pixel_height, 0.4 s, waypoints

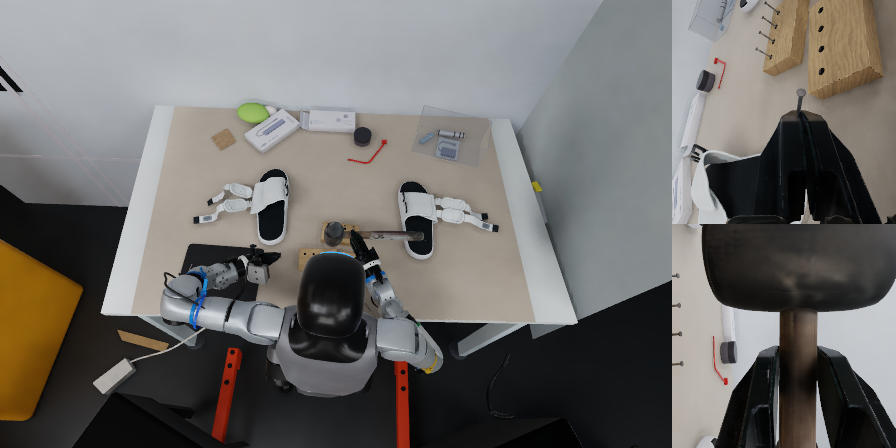R 64 902 459, -43 -13 89, 6 -99 -11, 20. L -147 960 421, 81 33 49, 6 77 -63, 1. Camera 1037, 2 88 48, 100 -2 0

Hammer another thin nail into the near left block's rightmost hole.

R353235135500500500480 L315252071444472464499
